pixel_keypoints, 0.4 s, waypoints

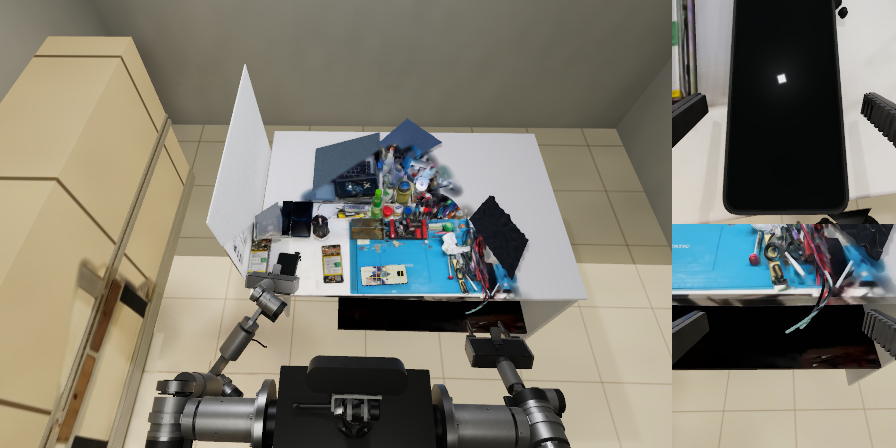R 456 311 1233, 5 -35 94, 100 1 -5, 92. L -193 186 1438, 10 -4 99, 99 12 -10, 91. Camera 1346, -1 -54 -84

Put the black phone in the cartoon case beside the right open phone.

R659687500 L439588512464582511432576512
